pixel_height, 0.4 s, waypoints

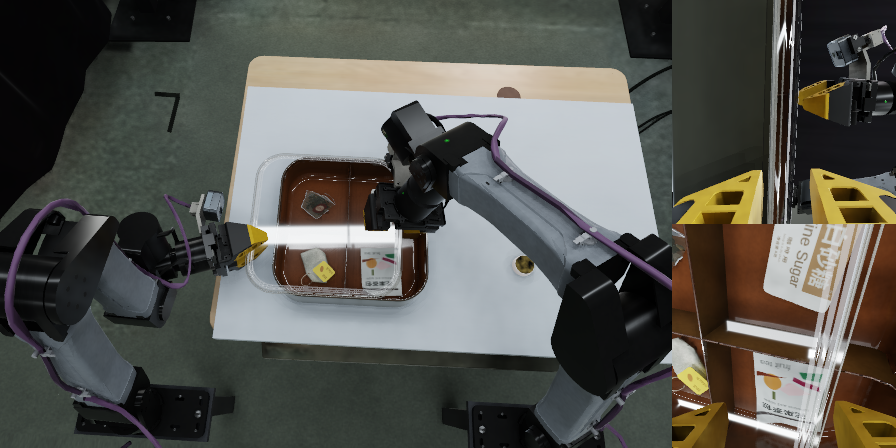R 92 715 263, -26 97 -4, 96 26 5, 50. L -124 725 240, 95 11 29, 10 -99 5, 20. Camera 800, 0 94 35, 100 0 0

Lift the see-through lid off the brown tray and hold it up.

R401200159522509507512 L261239077500500500480
